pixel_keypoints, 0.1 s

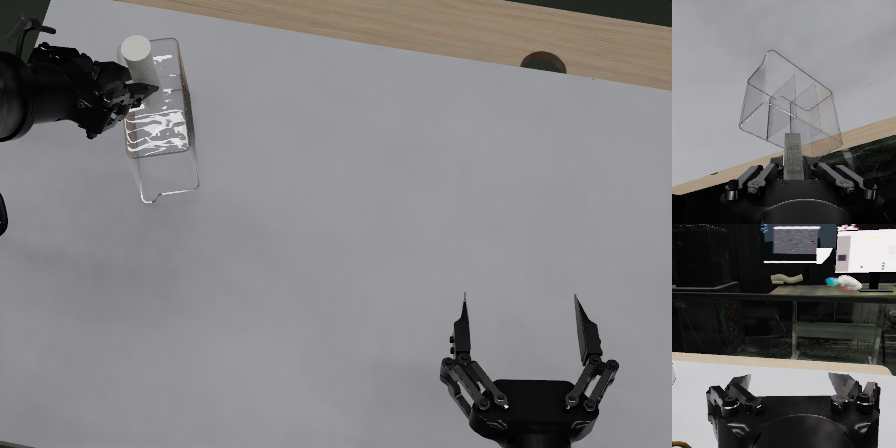R 147 62 891, 1 -78 63, 100 1 -1, 87. L -180 -131 1033, 45 -17 87, -75 -60 27, 21. Camera 1032, 0 -40 -92

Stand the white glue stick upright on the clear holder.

R698818500614615500753618500 L220307505297280503317305507
